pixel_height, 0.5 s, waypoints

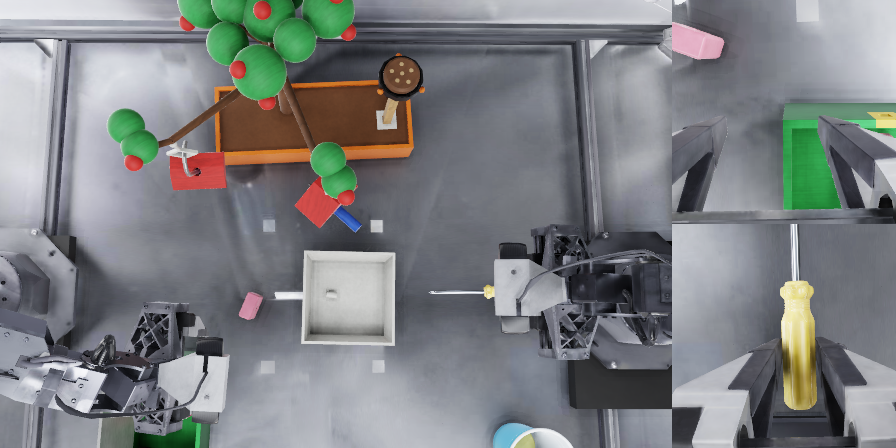R 245 722 13, -28 96 -1, -1 0 100, 18. L -166 768 -73, 33 94 3, -4 5 -100, 51. Camera 883, 2 99 14, 100 -2 0

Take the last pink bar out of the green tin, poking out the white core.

R515292161500500500485 L157414114497502545501
